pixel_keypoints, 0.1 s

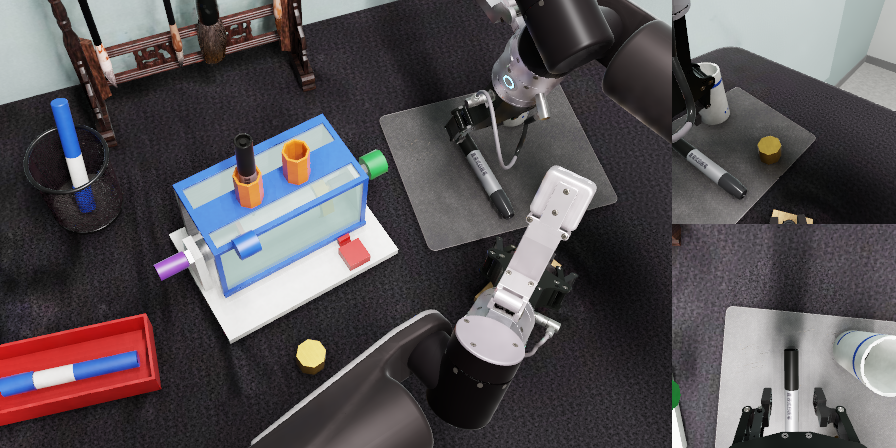R 160 -111 940, -13 21 97, 92 -34 20, 39. L 215 37 898, 42 -35 84, 86 45 -24, 17. Camera 840, 0 -48 -88

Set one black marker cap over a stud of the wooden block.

R674298510615369508664342509 L672623500724571497675534503
